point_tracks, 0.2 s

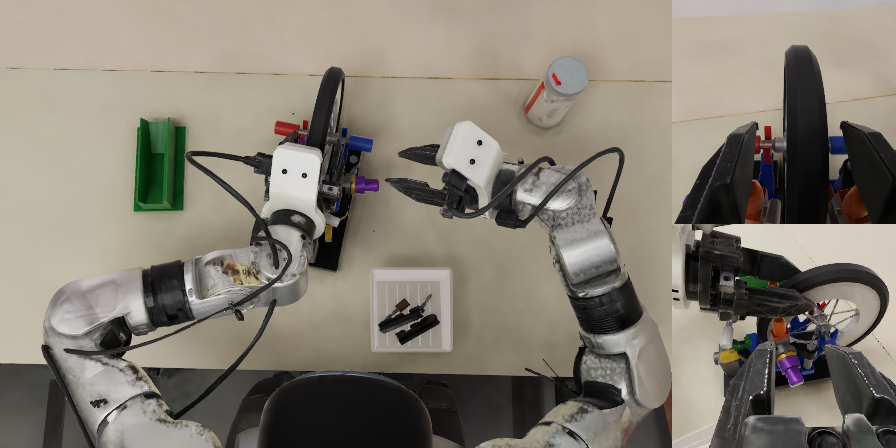R 72 -56 790, -85 -21 49, 36 -90 25, 28. L -22 -90 834, 19 -81 56, 98 20 -6, 45. Camera 938, 0 -25 -97
0: (512.7, 192.3, 0.731)
1: (395.8, 190.9, 0.784)
2: (411.3, 151.0, 0.796)
10: (292.3, 230.7, 0.767)
11: (345.1, 149.3, 0.833)
12: (288.3, 138.2, 0.836)

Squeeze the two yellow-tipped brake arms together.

0: (512.6, 192.4, 0.731)
1: (395.5, 191.5, 0.784)
2: (411.3, 150.8, 0.796)
10: (289.7, 240.2, 0.760)
11: (359.6, 160.5, 0.824)
12: (270.0, 142.8, 0.830)
